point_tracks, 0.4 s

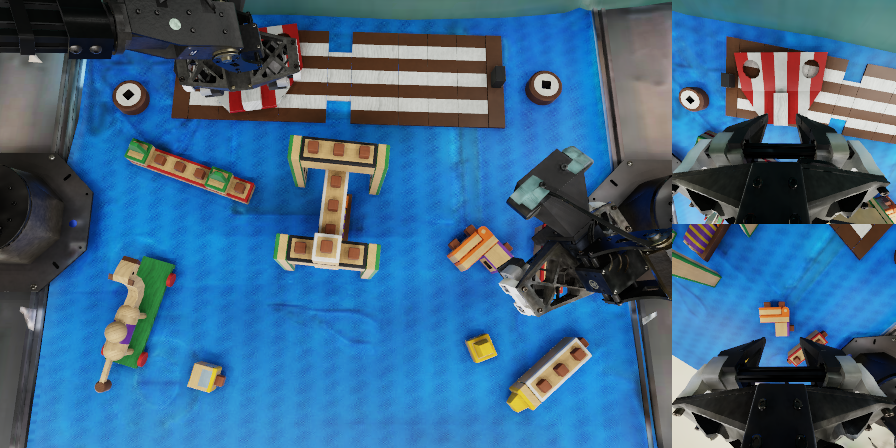R 241 41 594, -20 2 98, 77 -62 17, 59. L -126 -208 669, -5 -7 100, 99 -12 4, 43. Camera 678, 0 -20 -98
0: (593.1, 261.2, 0.477)
1: (502.0, 275.3, 0.588)
2: (545.1, 236.9, 0.601)
10: (235.0, 56.4, 0.549)
11: (270.5, 77.7, 0.670)
12: (226.6, 82.5, 0.667)

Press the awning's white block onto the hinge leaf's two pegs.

0: (582.9, 263.9, 0.496)
1: (498.2, 276.3, 0.609)
2: (540.7, 237.4, 0.620)
10: (229.5, 52.7, 0.542)
11: (267.2, 73.9, 0.662)
12: (223.4, 79.5, 0.660)
